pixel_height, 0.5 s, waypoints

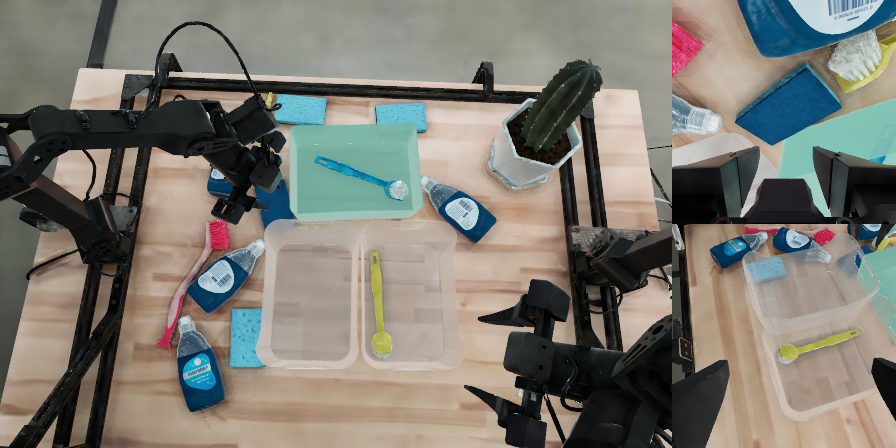R 180 636 30, -65 73 20, 28 -1 96, 79. L -125 871 327, 39 90 -19, 44 0 90, 46. Camera 939, 0 95 30, 100 0 0

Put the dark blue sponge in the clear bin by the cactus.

R481355303500500500501 L271206021499494500499
